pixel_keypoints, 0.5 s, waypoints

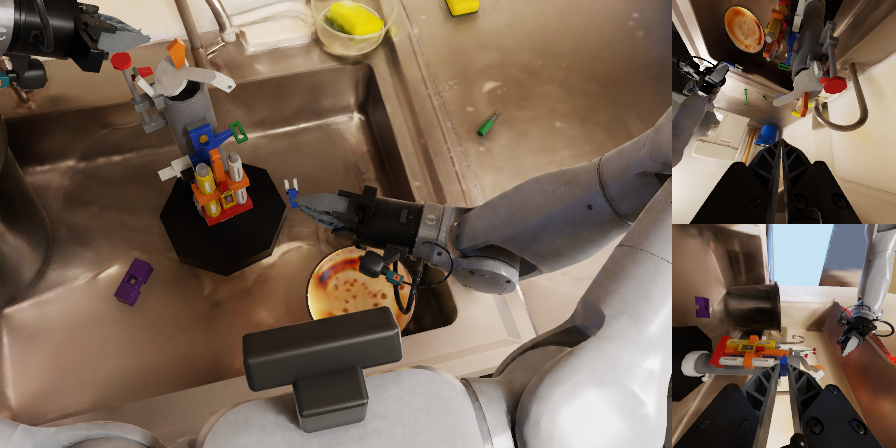R -44 -26 904, -97 -24 9, 2 -42 -91, 7. L -214 -212 776, 69 -6 72, -58 -63 51, 0. Camera 1115, 0 -44 -90

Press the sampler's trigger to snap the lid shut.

R556504500466475497466465504 L213168524271221555284233562
